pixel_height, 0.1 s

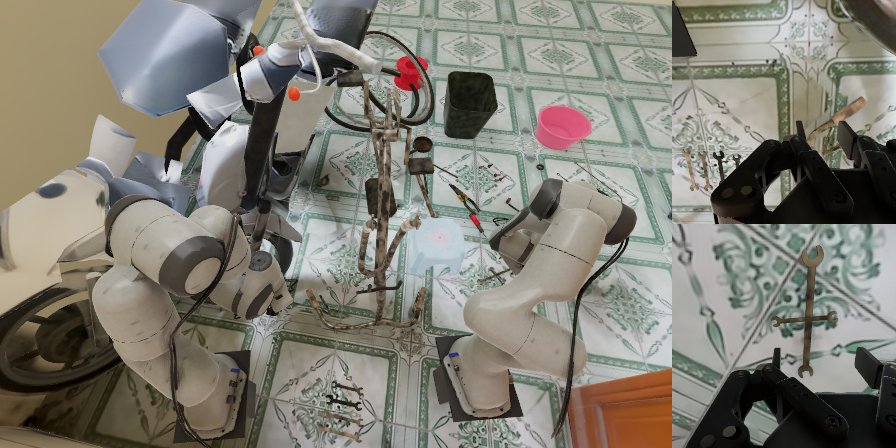R 703 1332 609, 2 100 -1, -39 2 92, 74. L -217 1156 389, 0 100 -1, 20 1 98, 39. Camera 1434, -2 85 53, 100 2 0

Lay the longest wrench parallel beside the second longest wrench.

R502270066501501502475 L280304278500500500499
